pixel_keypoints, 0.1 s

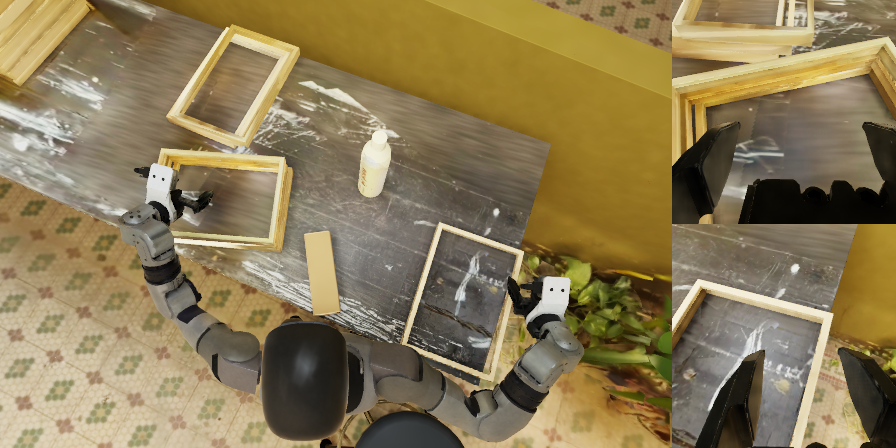R 389 118 796, 3 -55 83, 100 4 -1, 49. L -313 -80 839, 31 -50 81, 93 33 -15, 81. Camera 917, -1 -31 -95

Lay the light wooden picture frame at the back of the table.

R694667541665598542700613535
